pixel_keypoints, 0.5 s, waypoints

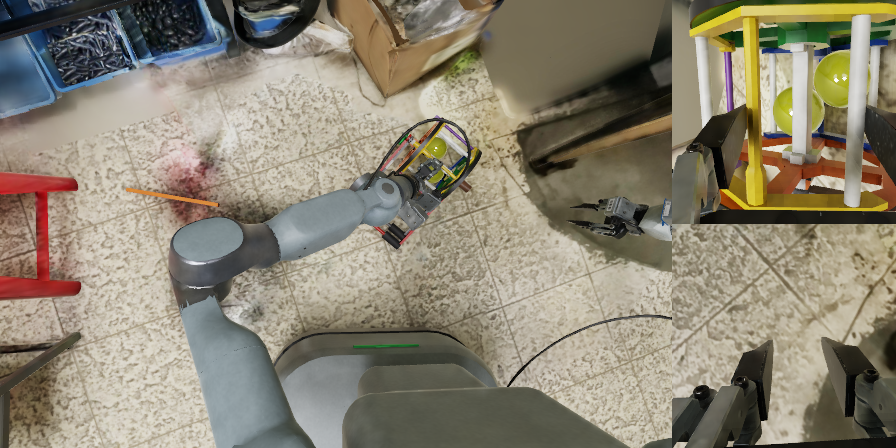R 590 -23 929, -48 -10 87, 33 -94 7, 33. L 252 -135 974, 58 -31 75, -51 58 63, 68. Camera 1105, 9 -5 -100

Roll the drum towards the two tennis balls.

R791494501731505501738469501 L576439501590432488601414515
